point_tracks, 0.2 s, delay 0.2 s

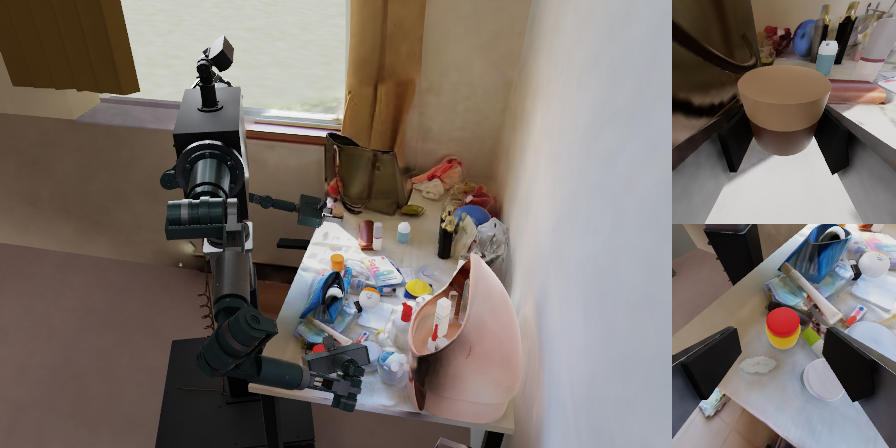R -28 347 1393, -24 12 96, 95 -17 26, 69. L 7 -28 2029, 96 20 18, 3 57 -82, 44. Camera 1162, 0 -83 -56
0: (336.1, 360.3, 1.277)
1: (309.3, 358.3, 1.381)
2: (341.1, 350.6, 1.404)
10: (307.8, 210.5, 2.008)
11: (338.2, 221.5, 2.003)
12: (337.6, 212.3, 2.055)

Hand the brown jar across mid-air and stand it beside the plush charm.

0: (335.7, 359.9, 1.281)
1: (308.9, 357.9, 1.386)
2: (340.9, 350.1, 1.408)
10: (308.3, 214.3, 2.019)
11: (338.5, 224.7, 2.018)
12: (337.8, 216.0, 2.066)
